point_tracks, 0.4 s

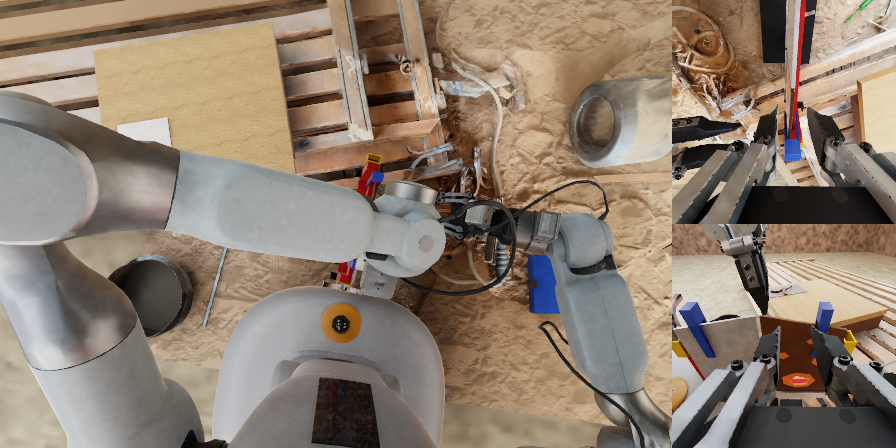R 136 -35 756, -95 -22 22, 24 -97 9, 27. L 68 -16 749, -1 -10 99, -97 -23 -4, 26. Camera 1233, 0 -8 -100
0: (473.1, 218.9, 0.730)
1: (405.2, 217.5, 0.754)
2: (410.8, 193.4, 0.758)
10: (380.2, 221.8, 0.630)
11: (360.5, 212.6, 0.748)
12: (384.1, 218.3, 0.750)

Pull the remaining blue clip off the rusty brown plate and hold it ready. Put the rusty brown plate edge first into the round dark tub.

0: (470.4, 205.5, 0.737)
1: (403.1, 204.6, 0.761)
2: (408.8, 180.3, 0.765)
10: (378.6, 226.8, 0.631)
11: (359.8, 212.3, 0.748)
12: (383.9, 218.4, 0.750)
